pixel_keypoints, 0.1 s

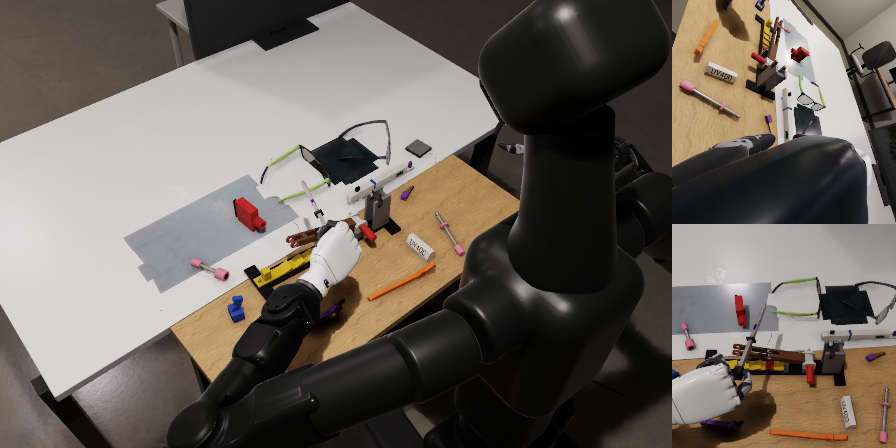R 334 -175 1322, -88 36 31, -41 -91 -8, 16, tips -31 89 169, -32 130 175, -33 99 117, -52 101 114, -69 103 109. L -7 29 1178, -18 -37 91, 89 -46 -1, 15, tips -7 92 172, -7 131 183, 6 98 122, 25 101 123, 44 103 122. Camera 1054, 0 -68 -74

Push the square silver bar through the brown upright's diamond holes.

R716338500664388500655360500t500501500i500499500m500500500 L500538476489490476481500476t500500500i500500500
